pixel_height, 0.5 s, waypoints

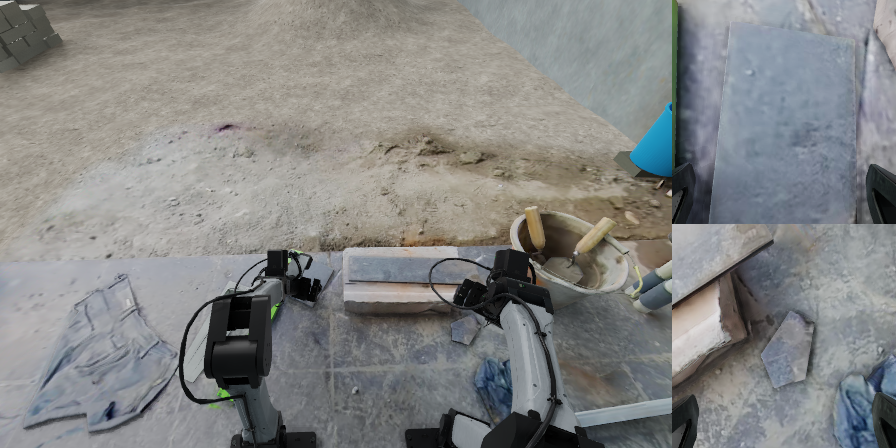R 356 697 318, 19 92 33, 83 3 -56, 98. L -116 838 470, 34 80 49, 91 -16 -37, 98. Camera 868, -1 75 66, 100 2 0

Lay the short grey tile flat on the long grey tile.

R485316160500519496501 L307280047508505501500
